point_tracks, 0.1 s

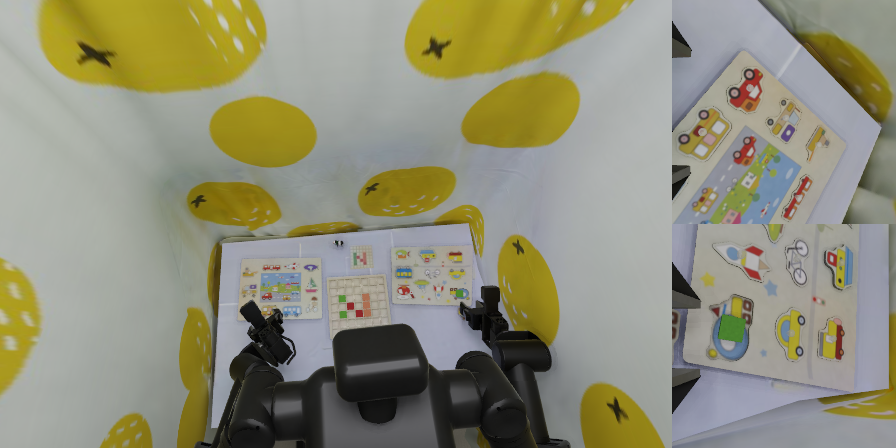R 464 282 1174, -2 -18 98, 100 -7 1, 46. L -240 321 1130, -34 -6 94, 78 -58 24, 79. Camera 1249, -2 -41 -91
0: (486.0, 321.8, 1.055)
1: (460.8, 306.4, 1.173)
2: (479.7, 305.2, 1.174)
10: (269.6, 333.7, 1.018)
11: (276.0, 310.9, 1.142)
12: (251.4, 330.2, 1.118)

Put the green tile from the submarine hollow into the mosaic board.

0: (480.5, 309.0, 1.072)
1: (454.5, 295.0, 1.189)
2: (476.4, 293.4, 1.190)
10: (269.6, 333.6, 1.018)
11: (276.3, 310.8, 1.142)
12: (251.3, 330.3, 1.118)
